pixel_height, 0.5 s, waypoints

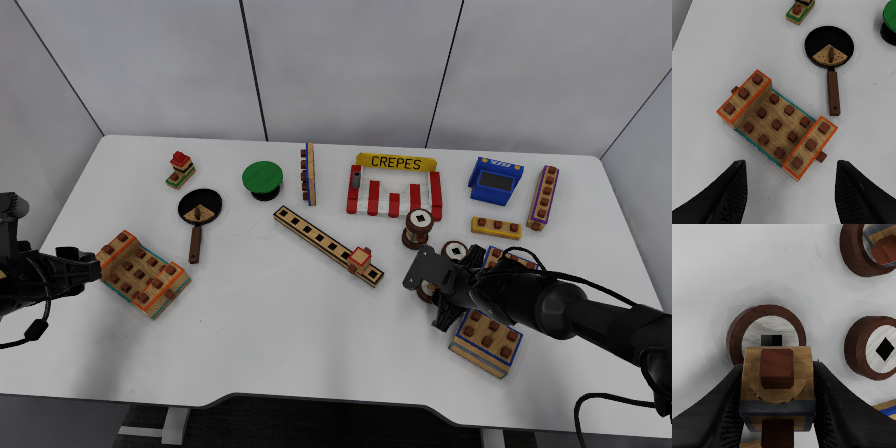R 186 641 304, -7 89 45, 49 -36 79, 31. L -337 444 241, -7 77 63, 99 0 11, 46. Camera 695, 0 83 56, 100 0 0

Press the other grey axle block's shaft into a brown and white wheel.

R452253074527540555469 L066264251500500500501
